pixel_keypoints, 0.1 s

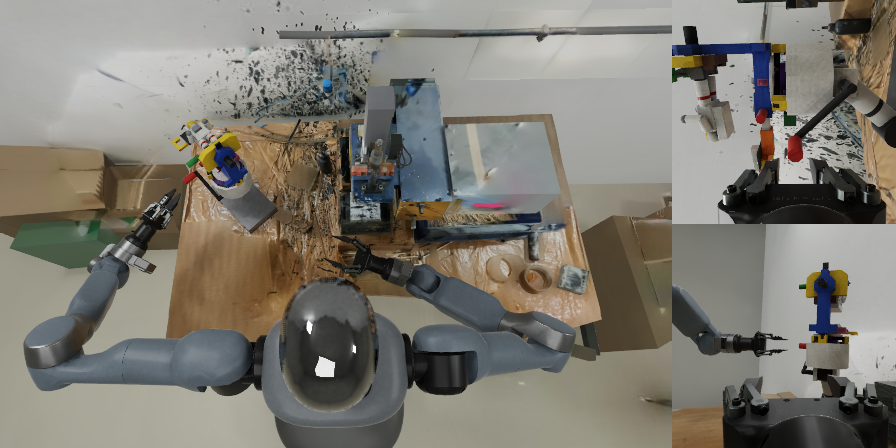R -18 72 1138, -94 -34 2, 33 -90 28, 71. L -495 -93 1173, 51 -81 28, 3 34 94, 33. Camera 1283, -1 -36 -93

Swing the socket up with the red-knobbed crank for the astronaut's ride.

R532556500489559499500513501 L316504500345464504336451497
